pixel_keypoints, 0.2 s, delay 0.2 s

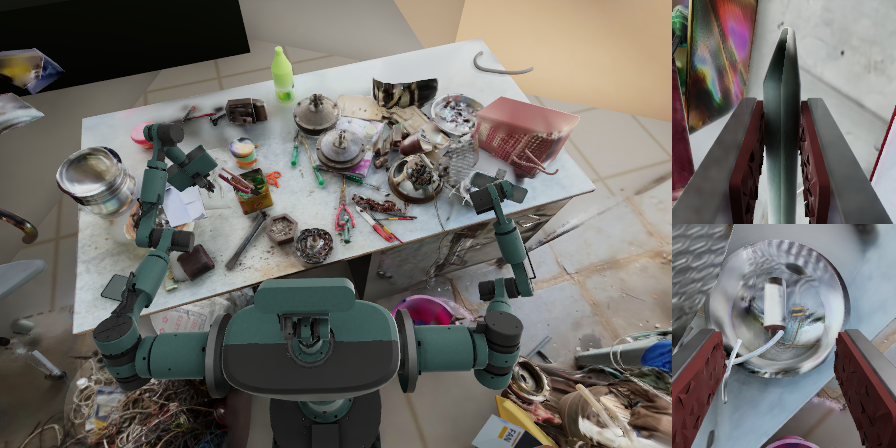R 512 -125 1210, 27 -14 95, 91 37 -20, 39. L -434 -128 1268, 28 45 85, -80 60 -5, 11. Camera 1189, 0 -48 -88

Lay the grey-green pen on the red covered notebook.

R660446500647440499662447501 L344410462357446467362443468
